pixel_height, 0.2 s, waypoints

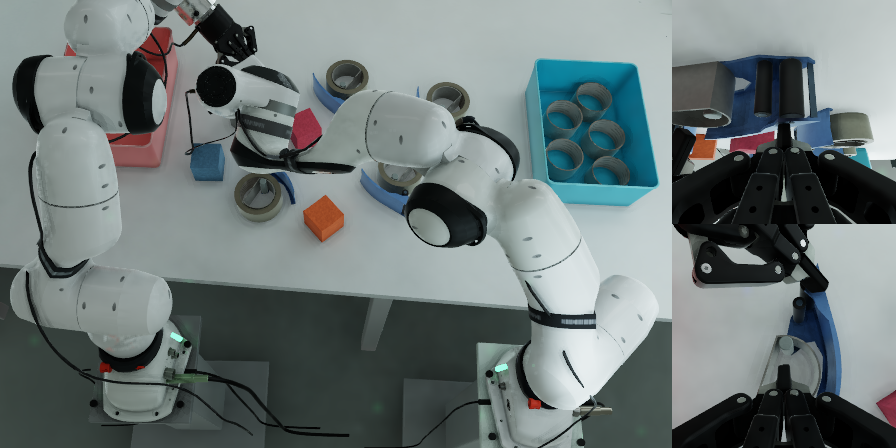R -200 1124 786, -4 86 51, 100 7 -6, 0. L -168 1123 876, 63 67 -39, 52 0 85, 0. Camera 1195, 1 92 40, 100 -1 0

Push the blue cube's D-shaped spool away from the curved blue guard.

R242104071500500500499 L258073065500500500500
